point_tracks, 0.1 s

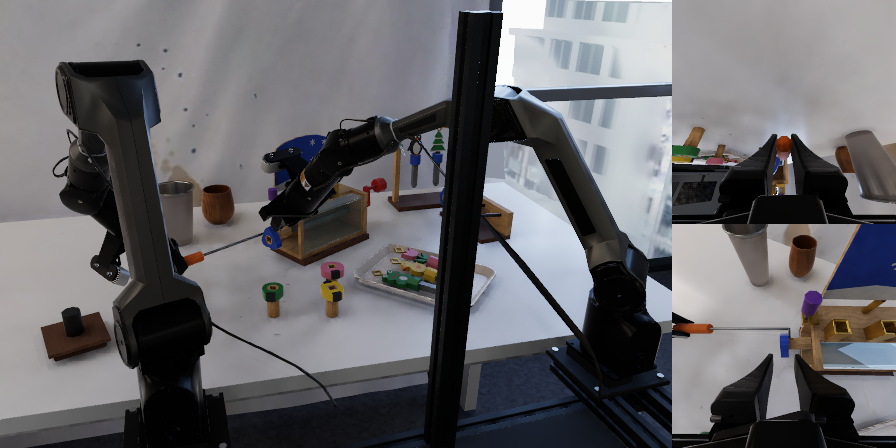R -100 -5 1075, -47 50 73, 72 -27 64, 26. L -286 73 1013, 40 56 72, -71 -30 64, 18. Camera 528, 0 -92 -40
0: (311.0, 186.6, 0.988)
1: (273.7, 224.6, 1.060)
2: (292.8, 218.0, 1.090)
10: (130.9, 227.2, 0.926)
11: (169.9, 261.3, 1.025)
12: (181.1, 268.7, 1.001)

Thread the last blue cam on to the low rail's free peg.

0: (309.6, 189.0, 0.993)
1: (272.6, 227.1, 1.065)
2: (291.5, 219.9, 1.096)
10: (130.9, 227.2, 0.927)
11: (172.6, 263.0, 1.019)
12: (178.5, 266.9, 1.007)
